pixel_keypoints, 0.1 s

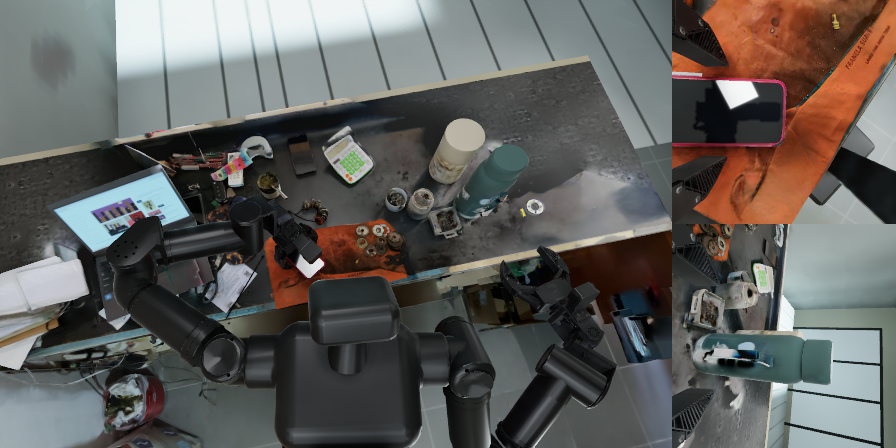R 467 69 1004, -35 -76 55, 93 -34 12, 103. L -107 99 1209, 16 46 87, -70 67 -23, 94. Camera 1186, -1 -32 -95

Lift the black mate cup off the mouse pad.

L456523500452569499480528501
